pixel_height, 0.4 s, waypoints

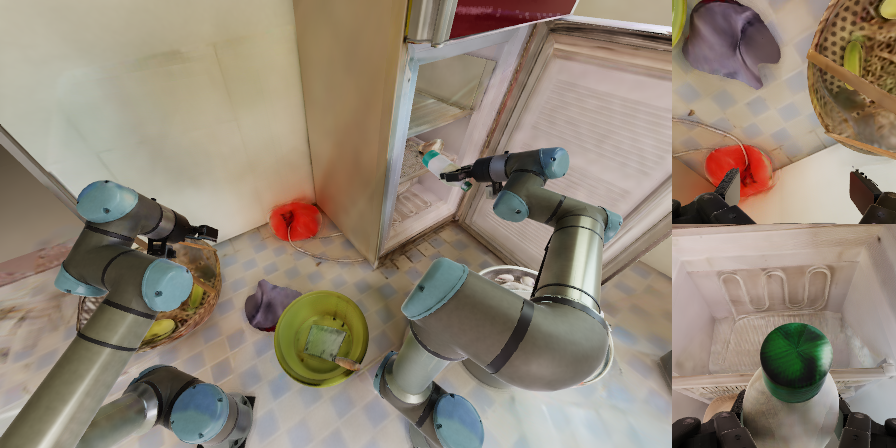R 382 519 738, -42 57 71, -87 -3 -49, 65. L -407 546 479, -1 88 48, -100 -1 0, 88. Camera 967, -2 72 70, 100 2 0

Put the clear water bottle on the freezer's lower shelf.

R441168448505495500460
